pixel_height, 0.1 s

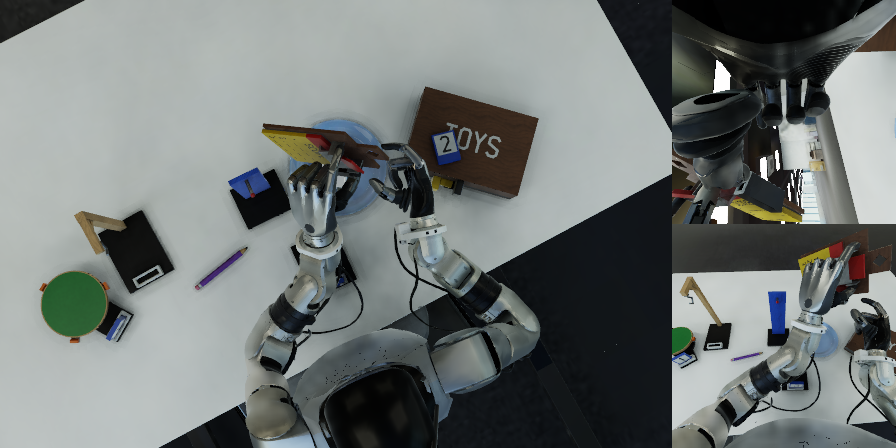R 69 1111 163, -83 -45 32, -32 -7 -94, 47, tips -9 -61 139, -9 -122 136, 5 -76 88, 19 -80 86, 30 -85 75. L 15 1029 160, 52 -1 86, -36 -91 20, 58, tips -8 61 138, -8 134 134, 7 79 84, 22 81 85, 36 82 77. Camera 1339, 0 100 7, 100 0 0

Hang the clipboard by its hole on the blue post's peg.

R375171224499499500497t500500500m500500500l500500500 L349157311504500500456t500500500i500500500l500500500
